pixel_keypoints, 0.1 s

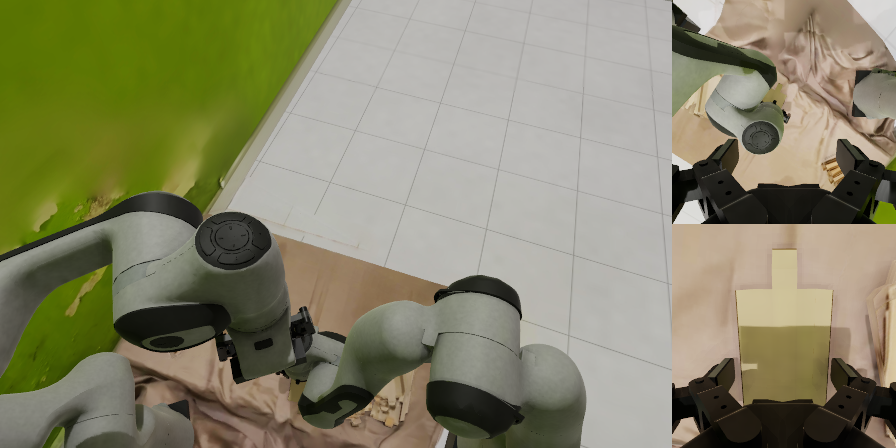R -84 416 1109, -1 54 84, 99 10 -5, 85. L -107 202 661, -2 57 82, -95 24 -19, 85. Camera 1173, 1 -54 -84

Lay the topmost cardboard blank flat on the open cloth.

R467710505450723505489729505
